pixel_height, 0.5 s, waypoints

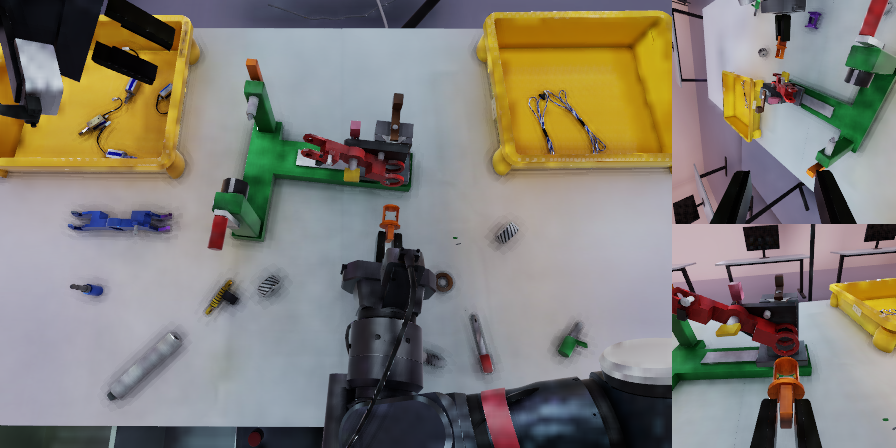R 74 506 131, 10 23 97, 99 6 -11, 9. L -181 305 269, 76 65 -4, -65 75 -11, 43. Camera 602, 0 96 29, 100 0 0

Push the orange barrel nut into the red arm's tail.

R390217089501500499491 L157056297500500500501
